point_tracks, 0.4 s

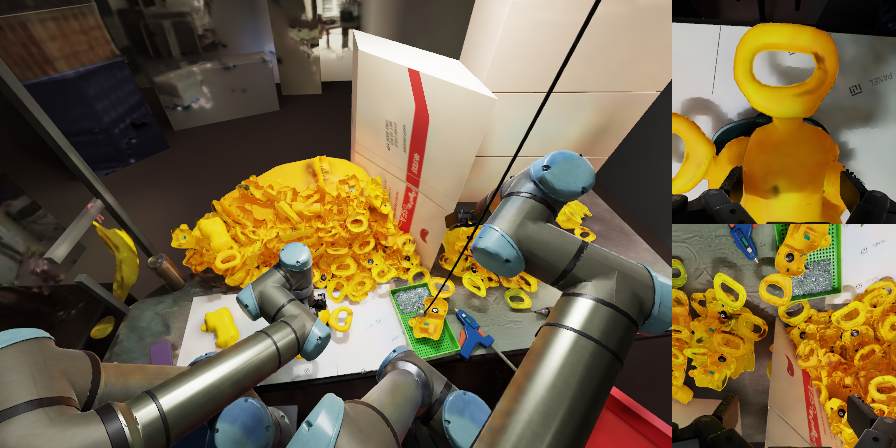R 332 5 698, 2 24 97, -100 4 1, 88. L -103 291 884, -2 69 72, -99 9 -12, 80. Camera 943, -2 -69 -73
0: (493.7, 212.6, 0.581)
1: (489.6, 225.2, 0.697)
2: (446.6, 226.8, 0.698)
10: (301.1, 296.3, 0.798)
11: (287.8, 317.4, 0.878)
12: (319.3, 313.4, 0.890)

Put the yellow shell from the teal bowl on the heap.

10: (300.6, 294.5, 0.790)
11: (293.6, 315.1, 0.873)
12: (312.8, 312.7, 0.880)
